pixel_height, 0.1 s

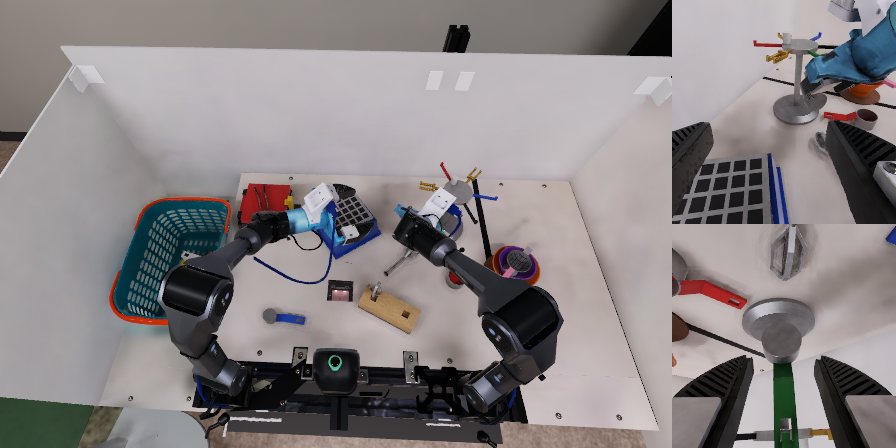R 244 802 461, 39 78 49, -74 -5 67, 56. L 54 744 479, 89 27 37, 38 0 -92, 95. Camera 1077, -1 86 50, 100 1 0

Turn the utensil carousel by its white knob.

R434229326496488511499 L359209333500500500501
